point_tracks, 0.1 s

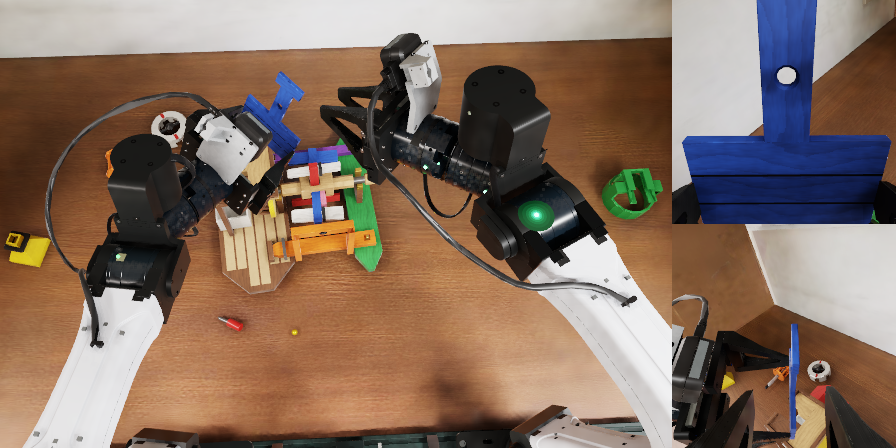R 3 -125 598, -82 -40 41, 57 -63 53, 32. L -93 -111 699, 56 -62 55, 74 67 0, 83. Camera 914, 0 -37 -93
0: (439.2, 145.4, 0.549)
1: (324.7, 119.8, 0.584)
2: (352.4, 94.6, 0.611)
10: (194.4, 192.0, 0.633)
11: (292.0, 163.5, 0.699)
12: (231.3, 108.1, 0.699)

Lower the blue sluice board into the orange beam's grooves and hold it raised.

0: (439.3, 145.5, 0.549)
1: (324.6, 120.0, 0.584)
2: (352.6, 94.6, 0.612)
10: (194.1, 192.0, 0.632)
11: (279.9, 151.9, 0.697)
12: (243.0, 118.2, 0.697)
